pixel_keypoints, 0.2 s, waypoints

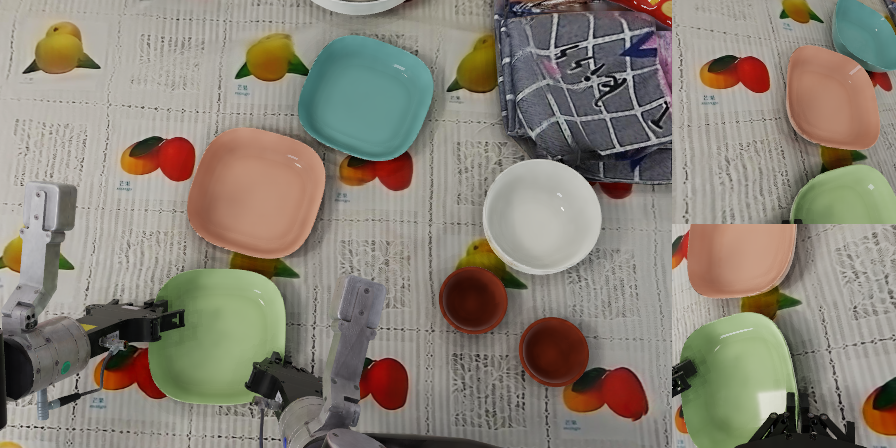R -59 149 950, -25 -26 93, 90 31 32, 4. L -194 92 963, 43 -16 89, 90 9 -42, 4. Camera 981, 0 -28 -96

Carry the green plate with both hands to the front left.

R467791501427707499459720503 L246671503336629500308623506
